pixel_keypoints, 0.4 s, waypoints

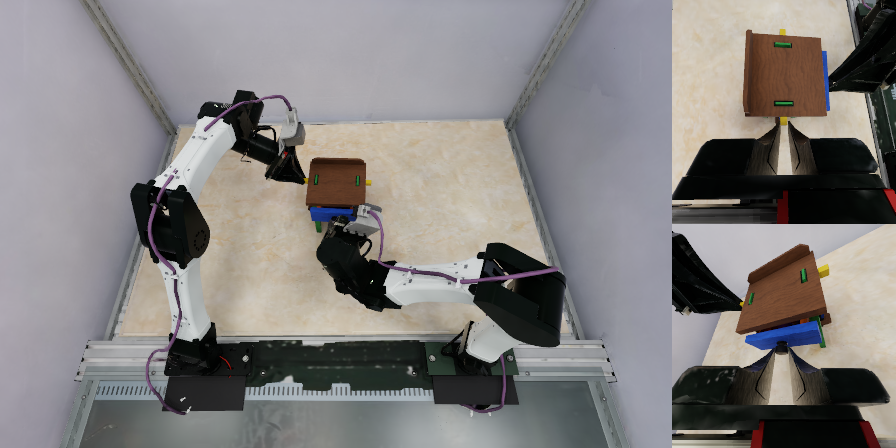R 0 -1 810, -6 -75 66, 90 23 36, 21. L -84 -115 835, 86 33 39, -6 82 -56, 10. Camera 862, -3 -48 -88

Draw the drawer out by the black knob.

R506577486494510490506514485 L420402500465436504467426497
